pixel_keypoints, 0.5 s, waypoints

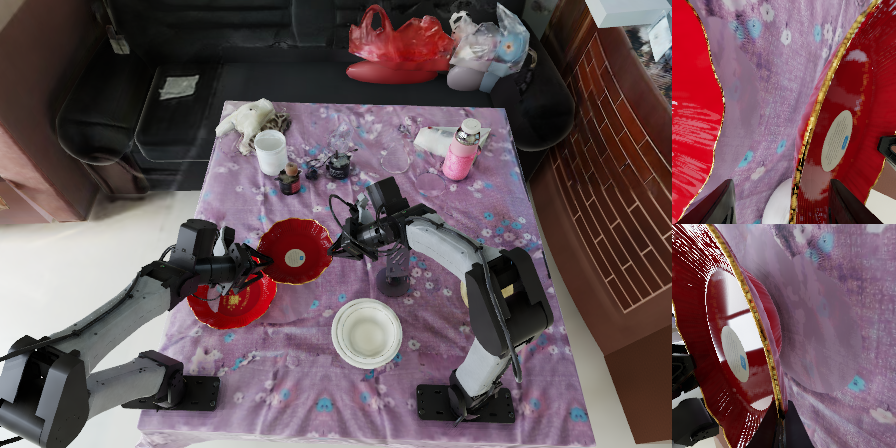R -7 60 923, -77 32 55, 63 44 63, 2. L -165 98 913, 67 4 74, 56 -68 -48, 46. Camera 948, 0 -54 -84

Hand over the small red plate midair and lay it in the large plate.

R541515501495538503499542498 L379569500429561512425569488
